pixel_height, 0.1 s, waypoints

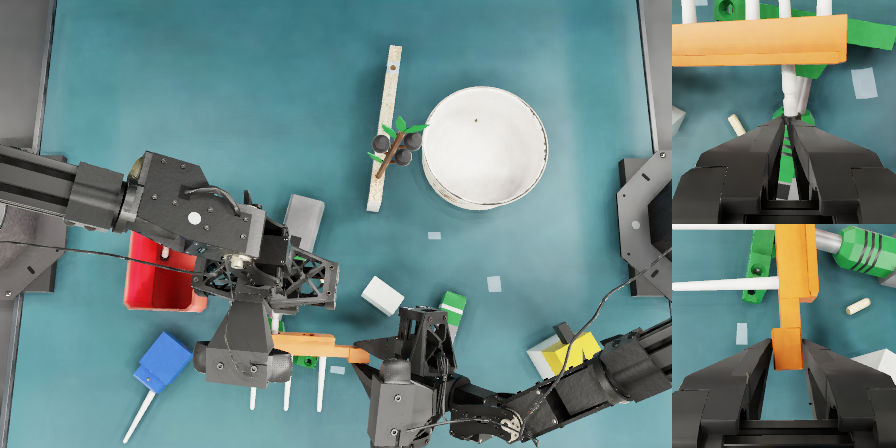R 30 724 -13, -70 66 26, 13 -24 96, 18. L -69 705 57, 4 98 -18, -99 6 10, 0. Camera 791, 0 98 20, 100 0 0

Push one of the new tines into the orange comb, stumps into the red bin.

R361356067500501500487 L277311079499500503500
